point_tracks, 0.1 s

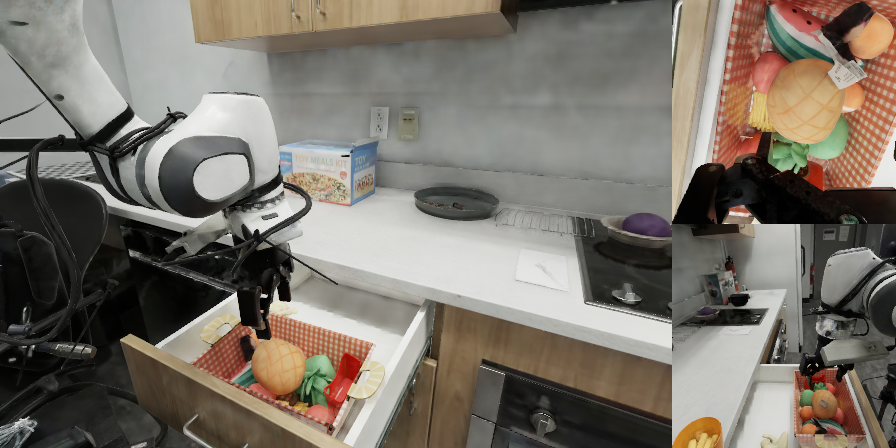R -98 155 572, 8 91 41, 22 -42 88, 89. Camera 551, -1 -93 -36
0: (263.9, 254.7, 0.522)
1: (262.5, 342.8, 0.524)
2: (287.4, 298.5, 0.620)

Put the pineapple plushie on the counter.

0: (268.9, 258.6, 0.528)
1: (259.8, 346.3, 0.525)
2: (292.4, 305.2, 0.620)
